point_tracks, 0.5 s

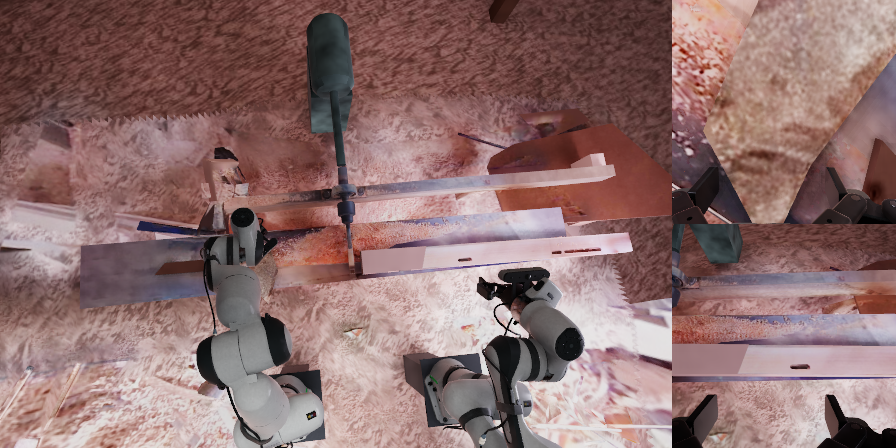R 469 160 1208, -9 -29 95, 100 -7 7, 90. L -322 90 1565, -11 32 94, -69 66 -31, 89. Camera 1585, 6 -19 -98
0: (515.3, 296.8, 1.093)
1: (476.8, 279.6, 1.204)
2: (512.7, 276.7, 1.212)
10: (249.1, 238.6, 1.452)
11: (240.9, 257.4, 1.548)
12: (262.3, 238.1, 1.582)

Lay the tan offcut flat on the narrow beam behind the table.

10: (249.0, 237.8, 1.453)
11: (241.3, 256.2, 1.550)
12: (261.7, 237.7, 1.582)
